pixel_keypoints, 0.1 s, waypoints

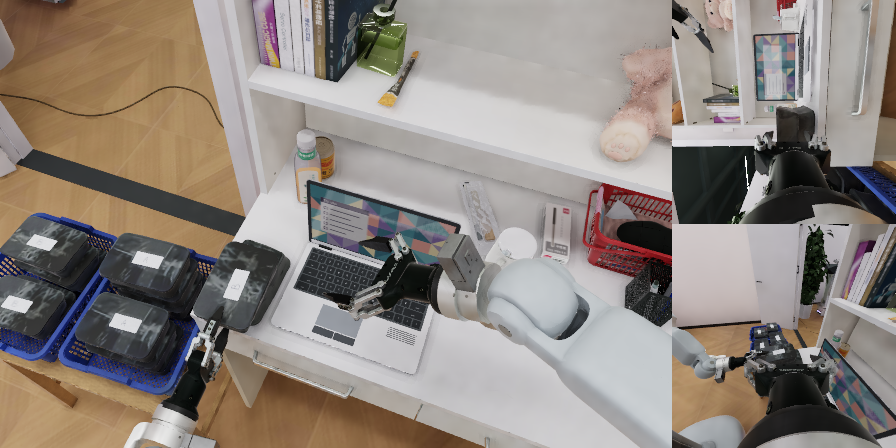R 9 67 803, -74 -9 67, 52 -71 48, 102. L -212 181 1009, 32 -78 54, -1 57 82, 73. Camera 1003, 0 -57 -82

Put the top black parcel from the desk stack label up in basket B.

R570585500483613498525520501 L363720504396649506387616501
